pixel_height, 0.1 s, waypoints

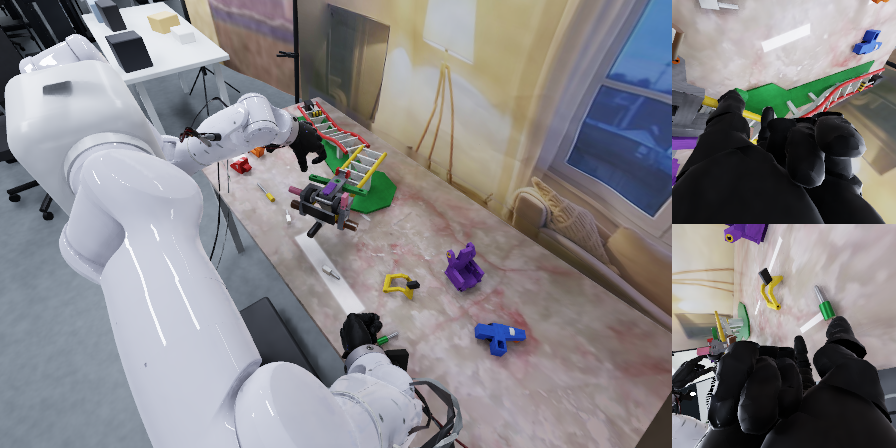R 83 711 289, 44 87 21, 41 2 -91, 35, tips -19 -128 181, -17 -176 185, -18 -134 104, -4 -136 98, 14 -135 95. L -77 578 743, 13 96 -23, 56 11 82, 31, tips 7 133 196, 9 175 184, 1 131 108, 14 131 99, 30 132 94. Camera 773, 0 75 66, 100 0 0

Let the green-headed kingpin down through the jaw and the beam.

R373339058500500499499t500500500i500500500l500500500 L309165195500501500502t501501500i501499500
